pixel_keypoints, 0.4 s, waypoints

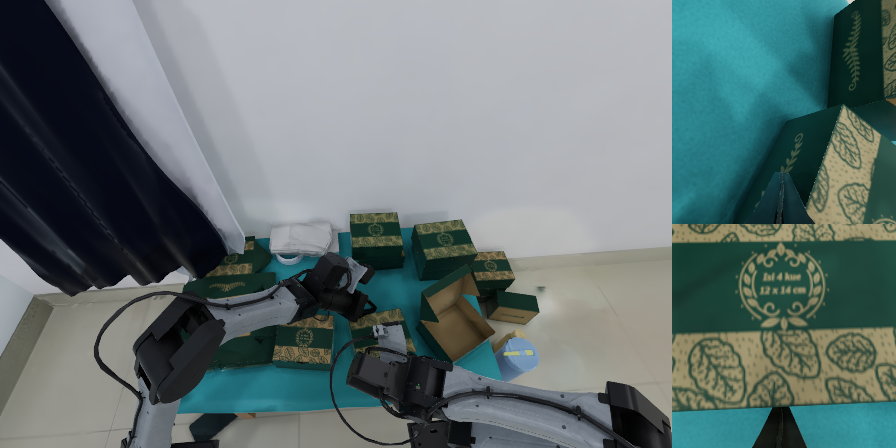R 113 308 712, -3 15 99, 99 -16 5, 0. L 88 210 812, 79 31 53, 53 11 -84, 0. Camera 833, -3 -62 -78

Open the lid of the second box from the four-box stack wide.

R566738463547695471555692471 L498613501538629499534626500
